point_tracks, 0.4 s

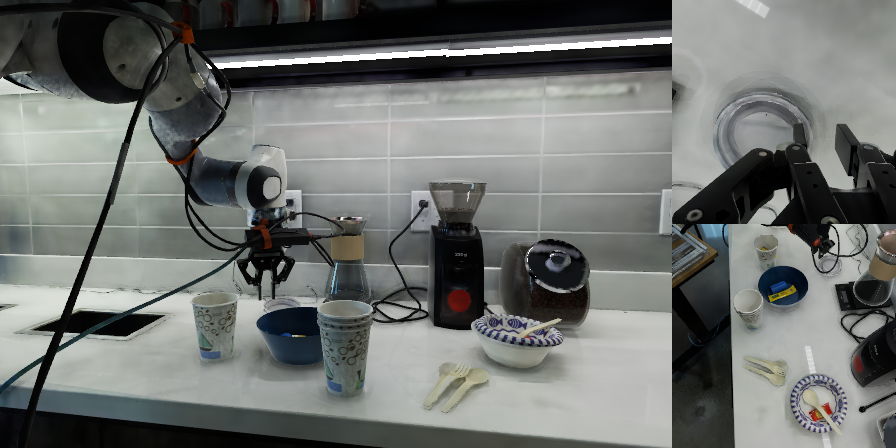R -168 167 927, -5 97 23, -93 4 -36, 28. Camera 325, -1 -100 -9
0: (266.4, 245.7, 0.900)
1: (276.1, 292.7, 0.936)
2: (256.0, 294.8, 0.919)

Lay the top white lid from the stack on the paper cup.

0: (268.6, 250.9, 0.910)
1: (276.1, 296.2, 0.952)
2: (256.2, 297.9, 0.934)
